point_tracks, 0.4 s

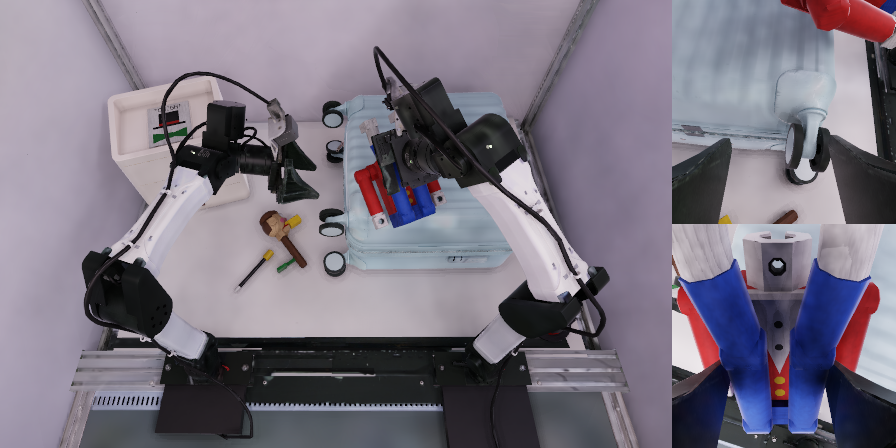R 124 -92 745, -20 -16 97, 93 -35 14, 67. L -49 -93 833, 96 6 26, 11 80 -59, 71. Camera 971, -4 -52 -85
0: (432.6, 176.7, 0.629)
1: (382.4, 181.5, 0.739)
2: (425.5, 165.5, 0.751)
10: (252.1, 172.7, 0.802)
11: (313.6, 195.2, 0.806)
12: (310.4, 162.4, 0.860)

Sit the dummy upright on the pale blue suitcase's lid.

0: (413.8, 141.5, 0.680)
1: (392.0, 134.6, 0.795)
2: (416.0, 134.0, 0.794)
10: (276.3, 138.1, 0.823)
11: (337.1, 142.1, 0.788)
12: (334.6, 135.4, 0.872)
